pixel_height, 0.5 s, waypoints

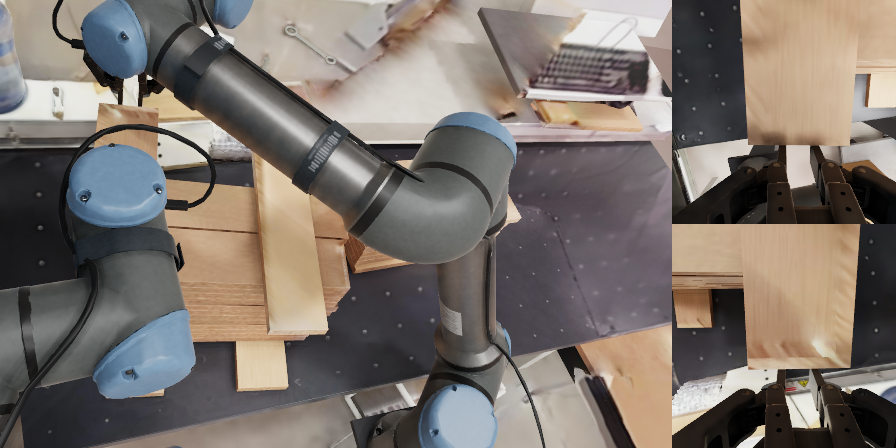R -109 706 678, 1 100 -5, -99 0 -14, 24. L -54 707 303, -1 100 5, 99 0 15, 23. Camera 1007, 26 78 57, 95 -32 0

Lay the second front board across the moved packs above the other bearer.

R151122270499500500499 L142335270501500500499
